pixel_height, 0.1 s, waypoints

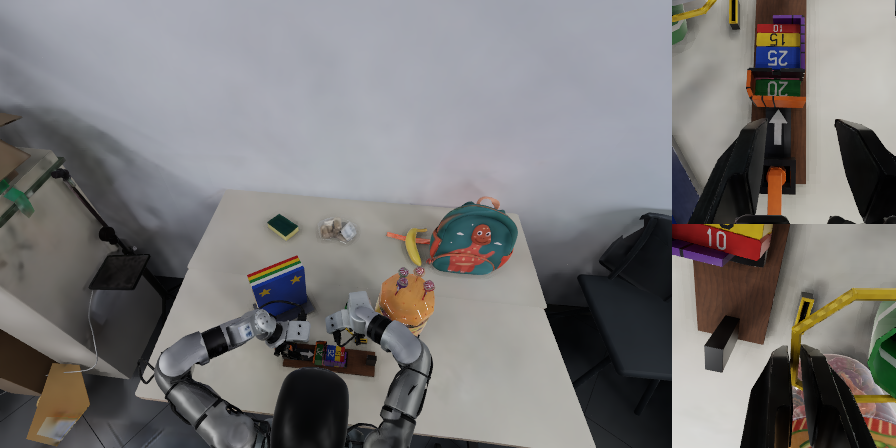R 93 949 386, 9 99 -5, -12 6 99, 5. L -67 908 330, 60 80 -7, -10 -1 -99, 40. Camera 1030, 2 77 64, 100 -3 0

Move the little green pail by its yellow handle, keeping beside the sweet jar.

R359333085500500501495 L302348123501500499499
